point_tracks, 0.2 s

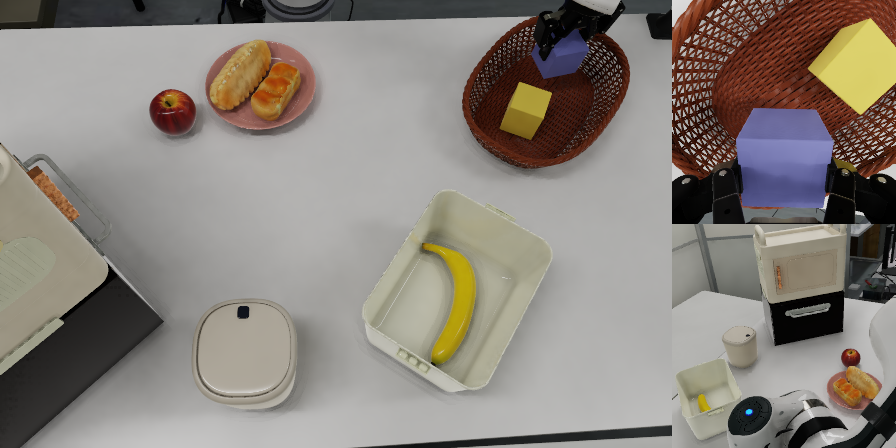R 390 -303 974, -3 40 92, -96 25 -13, 60. Camera 858, 2 -42 -91
0: (590.7, -2.9, 0.864)
1: (580.8, 45.4, 0.980)
2: (539.0, 54.8, 0.969)

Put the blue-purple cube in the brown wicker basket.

0: (589.6, 13.6, 0.895)
1: (570.9, 61.9, 1.007)
2: (550.7, 66.1, 1.002)
